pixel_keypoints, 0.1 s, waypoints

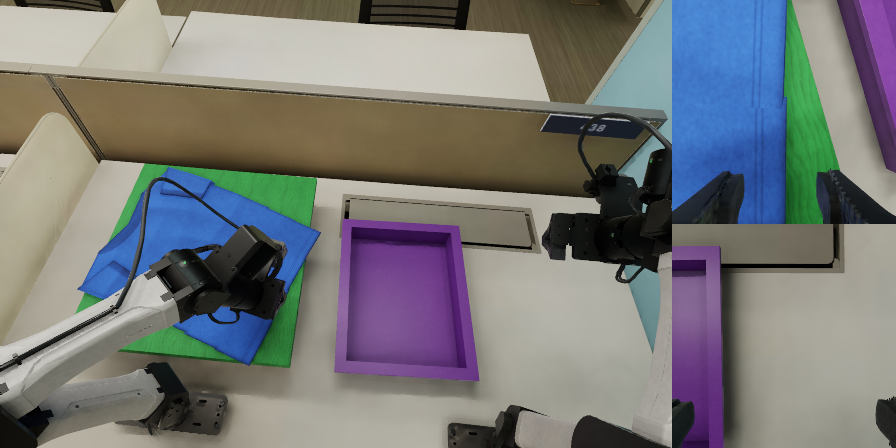R 385 29 643, 1 10 99, 100 9 -2, 81. L -121 135 753, 29 25 92, 91 22 -35, 32. Camera 858, 3 -55 -84

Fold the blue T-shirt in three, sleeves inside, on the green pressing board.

R793520500706523500772531500 L406600517453615510427602515
